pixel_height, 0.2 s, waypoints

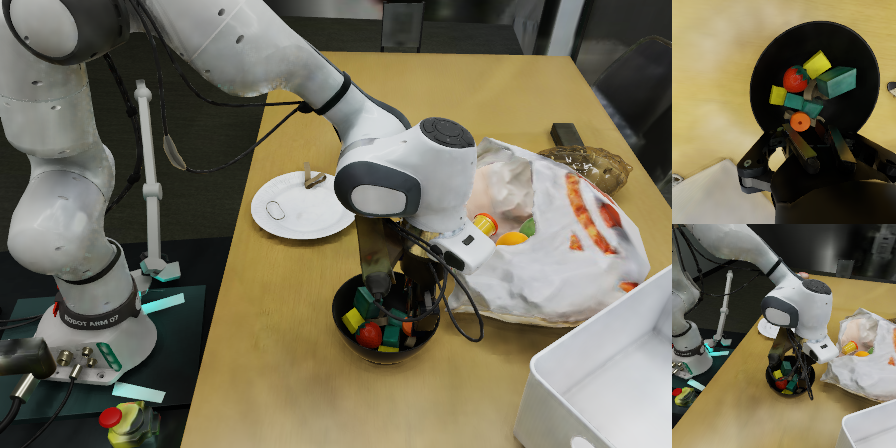R 132 703 595, -1 100 -1, -5 1 100, 50. Camera 752, 0 65 76, 100 -1 0

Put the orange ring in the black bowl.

R415315053502500499500
